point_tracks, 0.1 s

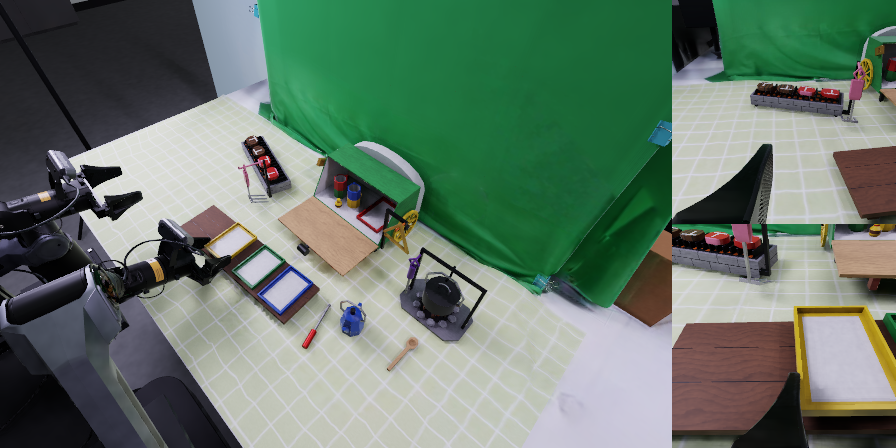R -274 62 807, 59 -24 77, 75 51 -42, 69. L -464 -89 782, 71 -38 59, 68 57 -46, 100. Camera 698, 0 -66 -75
0: (164.4, 268.8, 0.714)
1: (203.7, 240.8, 0.826)
2: (227.6, 262.1, 0.788)
10: (61.5, 202.2, 0.711)
11: (136.9, 198.3, 0.754)
12: (114.5, 170.0, 0.809)

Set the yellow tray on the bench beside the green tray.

0: (167.8, 272.6, 0.724)
1: (208.2, 245.6, 0.832)
2: (228.8, 264.2, 0.798)
10: (61.5, 202.2, 0.710)
11: (136.9, 198.2, 0.754)
12: (114.5, 170.0, 0.809)
